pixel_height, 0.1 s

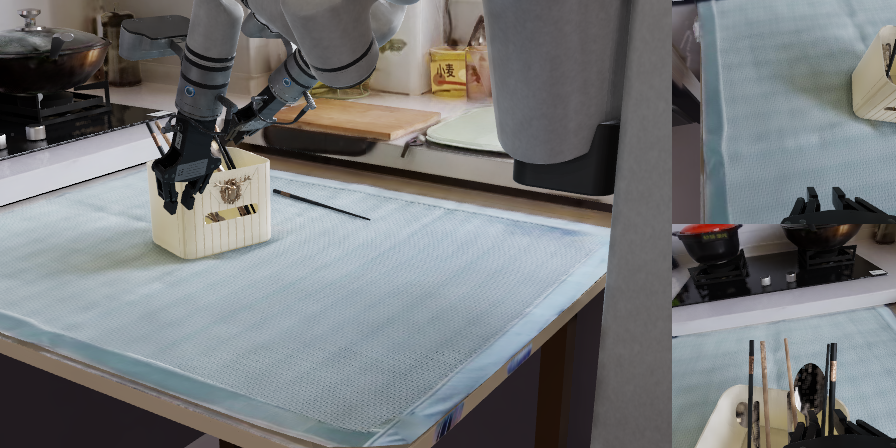R -168 354 1489, -63 64 44, 63 9 77, 20. L -202 358 1157, -27 92 27, 71 -1 71, 20. Camera 511, 0 32 95, 100 1 0

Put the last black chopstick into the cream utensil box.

R233137157500500500501 L179201153500500500501
